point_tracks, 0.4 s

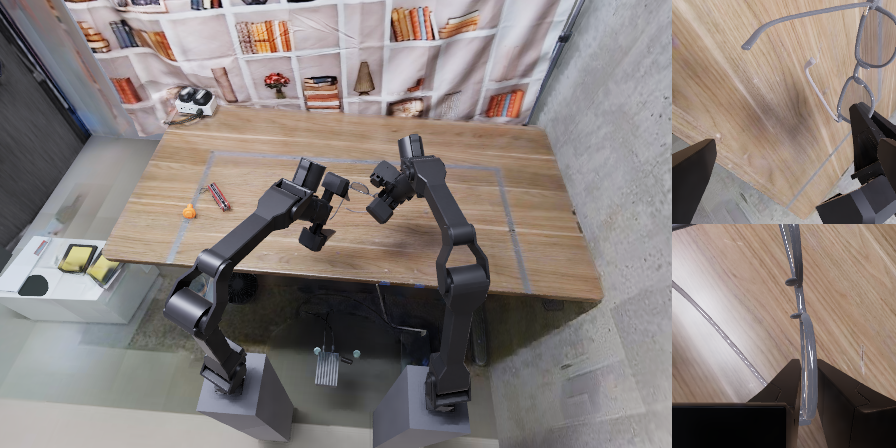R 135 -70 1001, -30 18 94, 63 -70 34, 5. L 9 -22 913, 54 9 84, 40 -91 -15, 84. Camera 945, 1 -57 -82
0: (405.5, 187.1, 0.889)
1: (381.9, 202.0, 0.997)
2: (387.2, 195.9, 1.005)
10: (311.3, 209.4, 0.812)
11: (347.6, 196.5, 0.905)
12: (331.3, 233.8, 0.921)

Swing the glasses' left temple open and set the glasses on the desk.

0: (409.2, 186.0, 0.867)
1: (383.9, 200.2, 0.975)
2: (387.7, 194.8, 0.981)
10: (320.9, 210.9, 0.853)
11: (355.1, 197.9, 0.945)
12: (339.0, 234.0, 0.962)
